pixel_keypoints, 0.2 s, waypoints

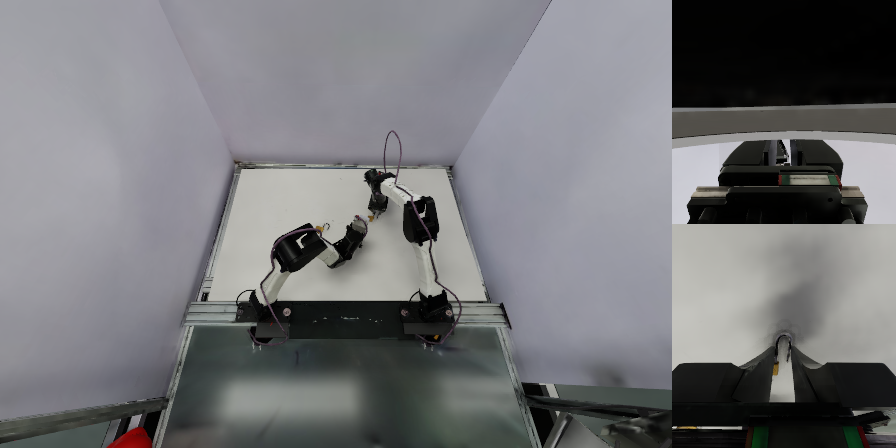R 195 -59 1170, 19 26 95, 93 25 -26, 24. L 102 34 1118, 37 -57 73, -91 -36 19, 14. Camera 992, 1 -52 -86

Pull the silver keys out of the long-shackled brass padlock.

R544469490546481485551482488 L514540493520511492524514494
